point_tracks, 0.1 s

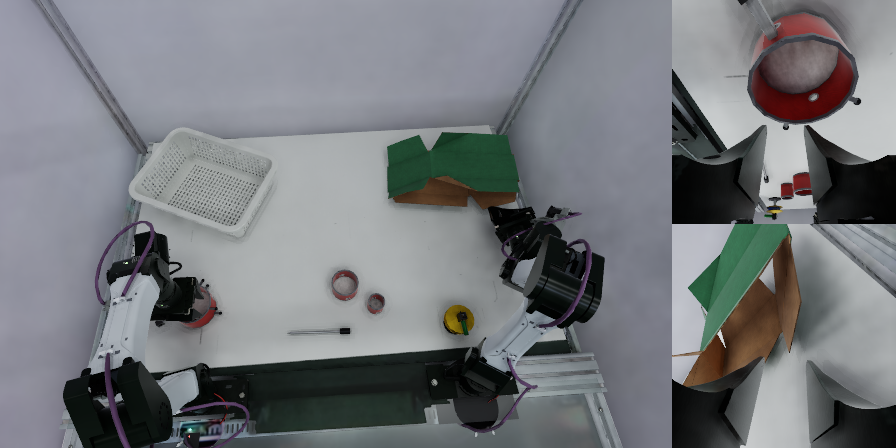R 444 -28 1042, 9 -72 69, 61 59 53, 45. L -331 194 894, -9 45 89, -6 -89 45, 41. Camera 959, 0 -48 -88
0: (507.3, 247.0, 0.960)
1: (493.1, 206.5, 1.025)
2: (502.3, 220.7, 1.060)
10: (181.6, 291.4, 0.787)
11: (196.7, 293.6, 0.908)
12: (194.0, 319.5, 0.880)

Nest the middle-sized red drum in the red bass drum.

0: (507.3, 246.9, 0.960)
1: (493.1, 206.4, 1.025)
2: (502.3, 220.7, 1.060)
10: (200.9, 289.0, 0.785)
11: (216.6, 290.0, 0.908)
12: (210.6, 318.1, 0.878)
